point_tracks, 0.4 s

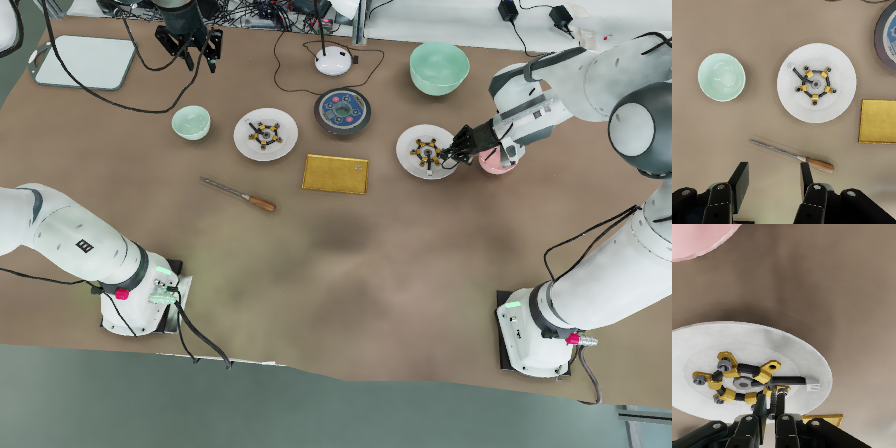R 330 -208 1141, -62 24 75, -14 91 -40, 12. L -310 -365 875, -2 40 92, 100 7 -1, 46. Camera 1044, 1 -40 -92
0: (481.7, 138.6, 1.051)
1: (445.7, 150.3, 1.147)
2: (445.5, 159.2, 1.135)
10: (183.3, 19.5, 0.764)
11: (216.0, 66.8, 0.874)
12: (187.5, 64.9, 0.875)

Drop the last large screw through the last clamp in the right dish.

0: (480.1, 140.7, 1.064)
1: (444.4, 154.0, 1.157)
2: (444.5, 159.6, 1.150)
10: (183.3, 19.4, 0.764)
11: (215.8, 66.8, 0.874)
12: (187.6, 64.9, 0.875)
